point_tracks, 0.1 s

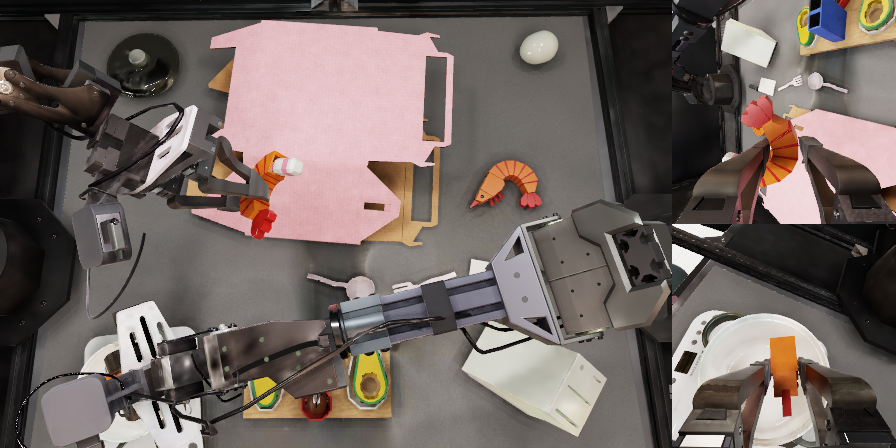R -251 182 563, -72 29 63, -35 -94 4, 20. L -86 -29 493, 71 36 61, -69 20 69, 25. Camera 698, -1 -24 -97
0: (170.9, 371.1, 0.487)
1: (123.6, 398.5, 0.562)
2: (112.3, 365.7, 0.564)
10: (136.9, 140.2, 0.420)
11: (238.4, 200.7, 0.508)
12: (263.9, 190.2, 0.478)

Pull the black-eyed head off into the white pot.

0: (174.2, 365.8, 0.495)
1: (123.3, 384.8, 0.569)
2: (118.1, 368.1, 0.570)
10: (140.6, 144.5, 0.421)
11: (247.3, 203.4, 0.501)
12: (258.8, 198.6, 0.487)
